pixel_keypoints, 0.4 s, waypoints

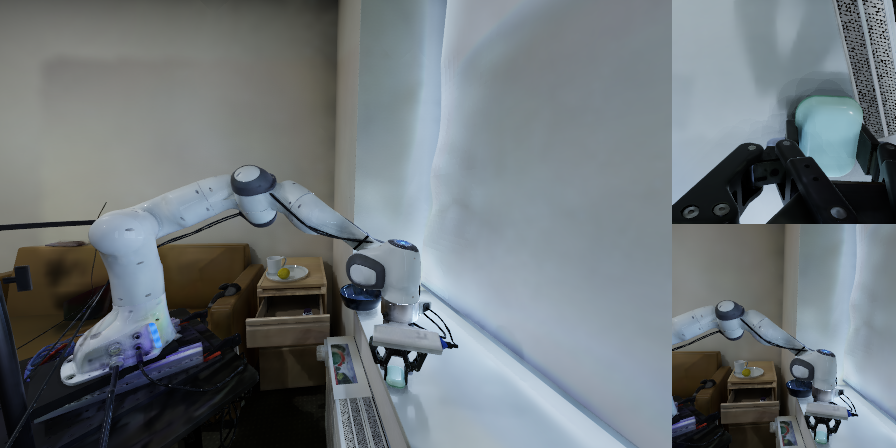R 150 385 549, -2 99 14, -97 -5 23, 46. Camera 702, 2 -99 -13

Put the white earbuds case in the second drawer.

R548626549550690556541688538
